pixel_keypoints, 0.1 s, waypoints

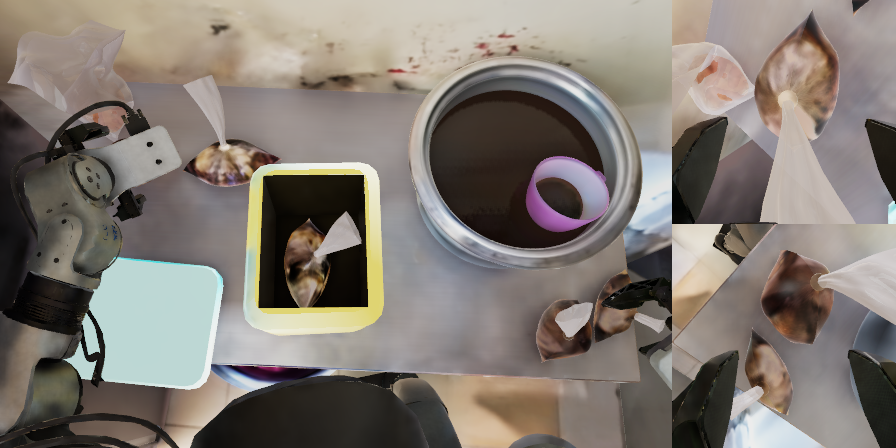R 319 109 544, -36 28 89, -62 -79 -1, 60. L -269 -71 631, -10 -23 97, 37 89 25, 81. Camera 662, 0 -30 -95

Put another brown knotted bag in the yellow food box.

R888628500814690499771609500 L262424588312462571275354575
